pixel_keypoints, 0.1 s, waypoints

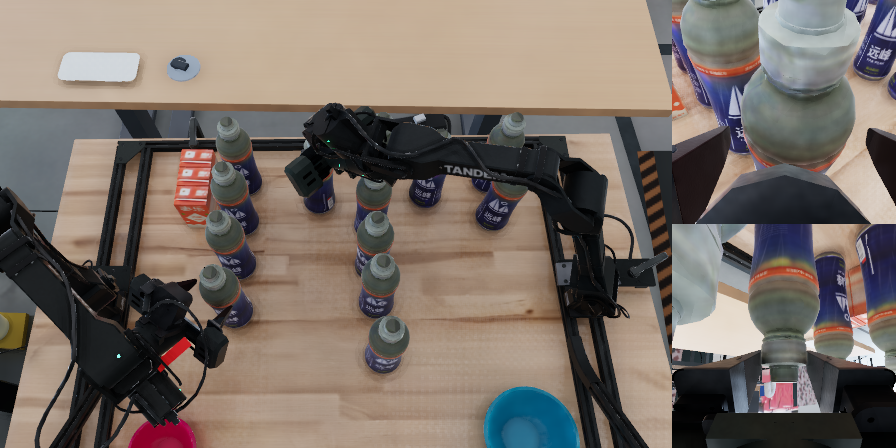R -38 -138 951, -53 -24 81, -72 63 -29, 39. L -212 124 885, 51 -40 76, 81 52 -27, 76. Camera 1018, -1 -42 -91

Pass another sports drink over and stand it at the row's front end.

R516396495483378489475388501 L314675489392641492347590493
